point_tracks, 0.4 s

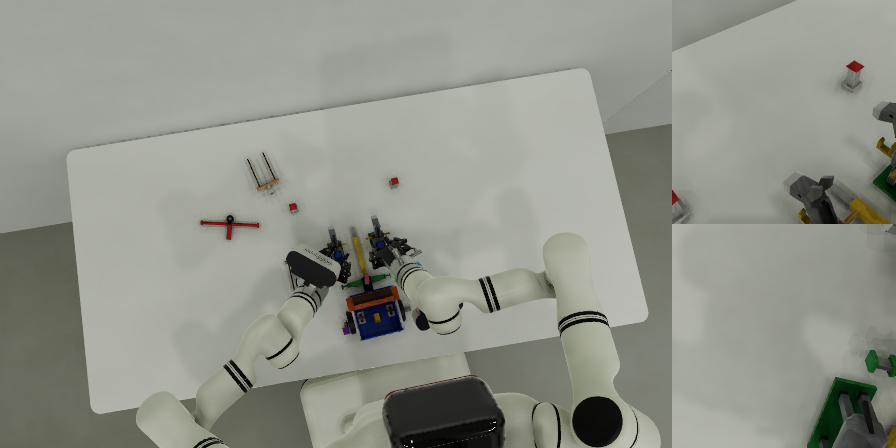R 98 46 1322, -23 -29 93, -87 49 -7, 25. L 5 68 1317, 33 -43 84, 87 49 -9, 25. Camera 1385, -1 -16 -99
0: (400.5, 265.3, 1.210)
1: (391.1, 240.5, 1.323)
2: (372.8, 250.9, 1.320)
10: (318.5, 284.7, 1.216)
11: (347.5, 260.9, 1.315)
12: (329.0, 250.4, 1.319)

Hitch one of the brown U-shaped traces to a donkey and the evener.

0: (406.8, 271.7, 1.177)
1: (396.6, 245.5, 1.290)
2: (377.5, 256.4, 1.287)
10: (311.9, 294.5, 1.186)
11: (342.1, 269.5, 1.285)
12: (322.8, 258.6, 1.289)
